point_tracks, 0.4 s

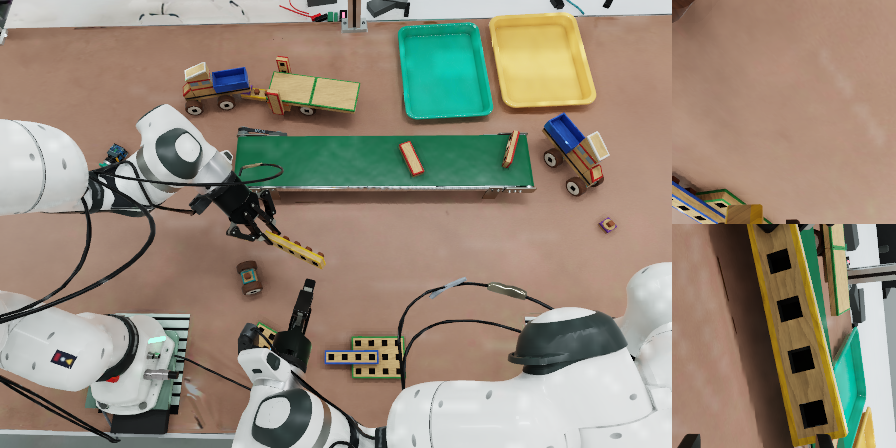R -58 142 848, 21 -72 66, 17 -64 -75, 54. L -148 28 919, 56 66 49, 52 -75 41, 27. Camera 1024, -4 -31 -95
0: (293.1, 342.4, 0.769)
1: (306.8, 299.2, 0.876)
2: (310.9, 281.4, 0.821)
10: (236.0, 199.9, 0.860)
11: (277.6, 228.2, 0.929)
12: (265.6, 243.8, 0.909)

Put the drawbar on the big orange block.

0: (328.4, 331.5, 0.764)
1: (332.4, 284.7, 0.865)
2: (325.3, 267.7, 0.807)
10: (260.2, 215.9, 0.829)
11: (301.1, 242.6, 0.899)
12: (298.3, 250.2, 0.888)
